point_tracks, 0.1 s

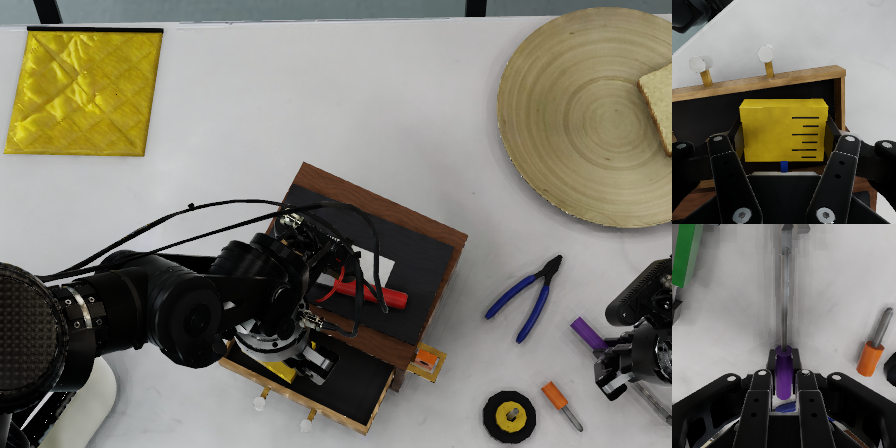R 315 147 1171, -23 12 97, -74 63 -25, 15. L -63 133 1083, -1 32 95, -83 -53 17, 65. Camera 1175, 0 -33 -94
0: (664.8, 351.2, 1.055)
1: (619.0, 341.4, 1.175)
2: (598.5, 361.6, 1.166)
10: (271.5, 323.3, 0.970)
11: (245.3, 326.9, 1.091)
12: (310.1, 370.6, 1.076)

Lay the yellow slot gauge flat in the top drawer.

0: (664.6, 351.0, 1.055)
1: (614.4, 345.4, 1.173)
2: (602.8, 356.8, 1.168)
10: (274.0, 320.2, 0.974)
11: (263.0, 336.2, 1.091)
12: (296.7, 358.9, 1.083)
